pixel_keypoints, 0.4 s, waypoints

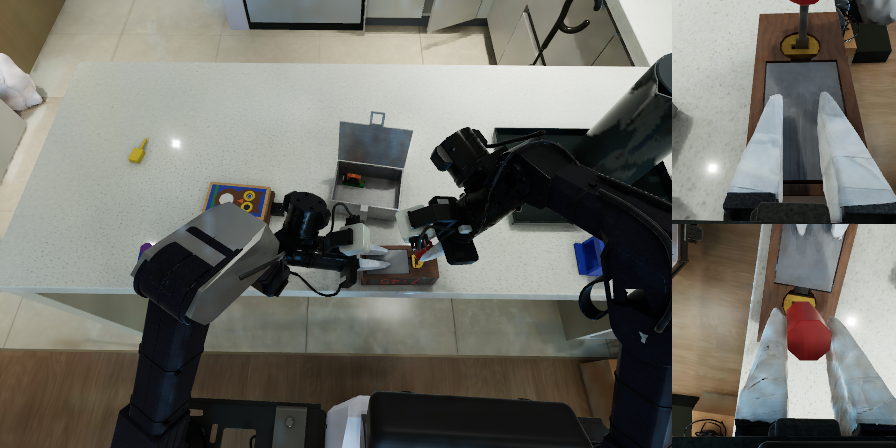R 147 40 624, -35 46 82, -18 -89 43, 19. L 81 61 674, 95 14 29, -1 91 -41, 17. Camera 691, 0 -43 -90

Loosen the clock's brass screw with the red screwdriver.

R637480474591541486588523473 L469534476536559479536533476
